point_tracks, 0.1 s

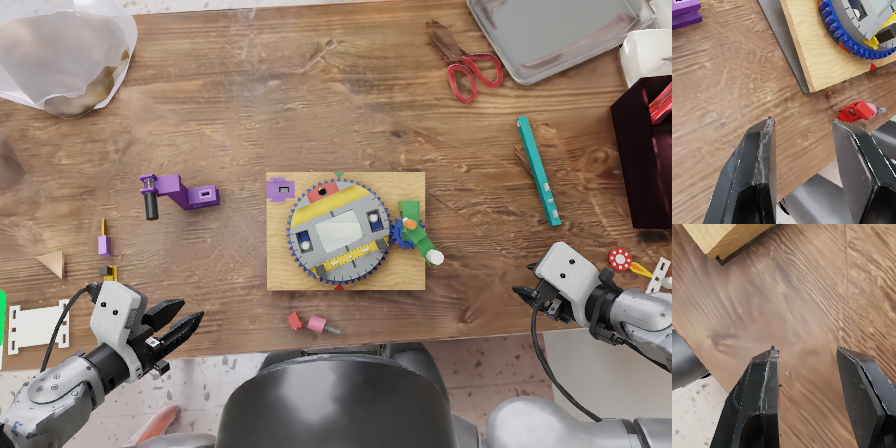R 260 76 644, -47 -17 87, 60 -78 17, 31. L -191 111 602, 54 -40 74, 84 33 -43, 31. Camera 737, 0 -24 -97
0: (612.0, 308.7, 0.540)
1: (516.4, 294.7, 0.640)
2: (536.4, 265.0, 0.648)
10: (101.9, 370.8, 0.513)
11: (201.2, 319.7, 0.592)
12: (172.9, 303.2, 0.613)

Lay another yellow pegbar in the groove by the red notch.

0: (611.9, 308.8, 0.540)
1: (516.2, 295.0, 0.640)
2: (536.5, 264.9, 0.649)
10: (80.8, 389.2, 0.513)
11: (176.6, 328.7, 0.598)
12: (146.0, 318.0, 0.618)
